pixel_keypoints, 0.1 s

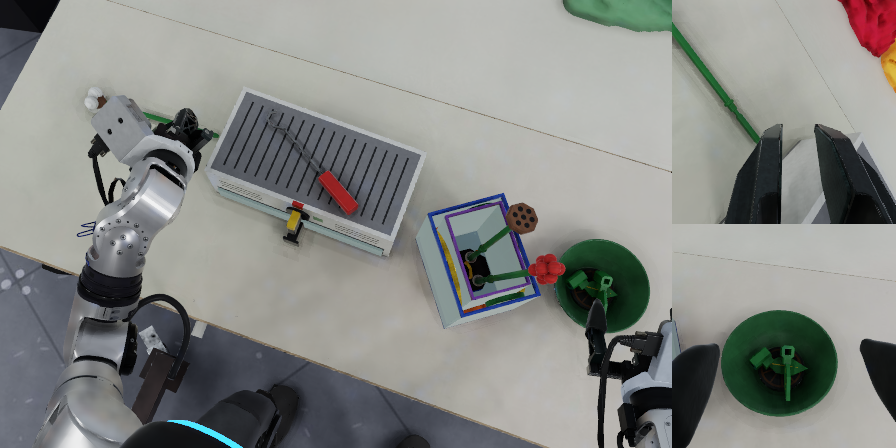R 332 96 699, 12 -75 65, 99 13 -3, 81. L -189 -128 781, 0 -64 77, 73 -53 -44, 18. Camera 827, 0 -26 -96

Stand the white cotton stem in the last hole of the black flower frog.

R821783500750620500845639500 L308418523336329526322357523
